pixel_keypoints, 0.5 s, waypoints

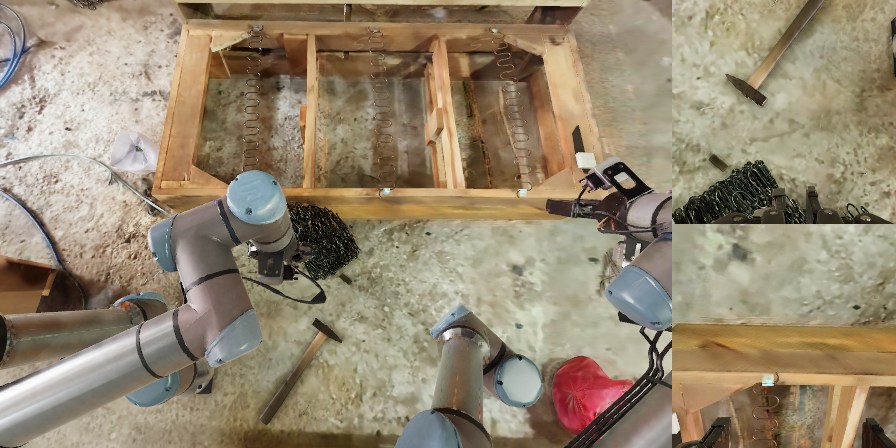R 490 -42 676, -2 -17 98, -100 -1 -2, 88. L -115 86 731, -1 40 91, -100 0 0, 17. Camera 1044, 1 -28 -96

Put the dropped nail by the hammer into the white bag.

L445543485444570487463570487
